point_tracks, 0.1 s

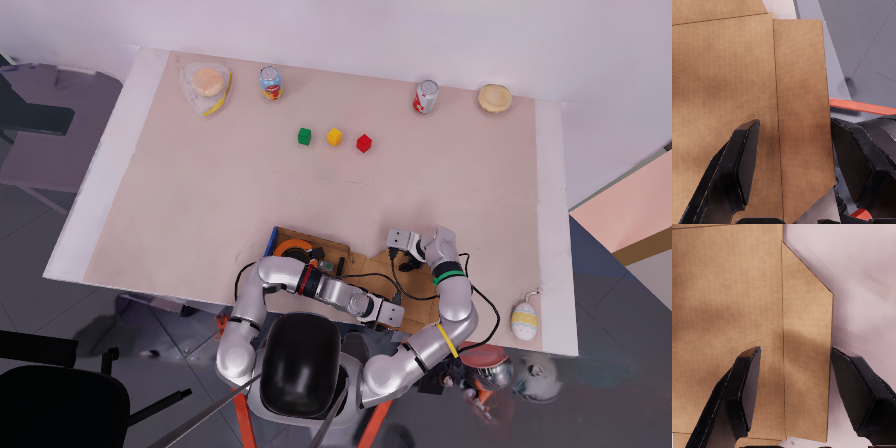R 178 94 1058, -33 34 88, 27 -86 44, 50. L 130 235 1011, 59 40 70, -31 91 -26, 50. Camera 1057, 2 -36 -93
0: (427.8, 246.5, 0.953)
1: (400.7, 272.0, 1.043)
2: (406.1, 248.0, 1.074)
10: (361.6, 305.3, 0.927)
11: (383.8, 331.4, 1.002)
12: (391.4, 304.0, 1.020)

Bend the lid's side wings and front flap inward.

0: (425.2, 254.0, 0.945)
1: (398.1, 280.0, 1.033)
2: (403.2, 256.0, 1.065)
10: (363.5, 296.2, 0.927)
11: (386.1, 321.7, 1.004)
12: (393.3, 294.4, 1.021)
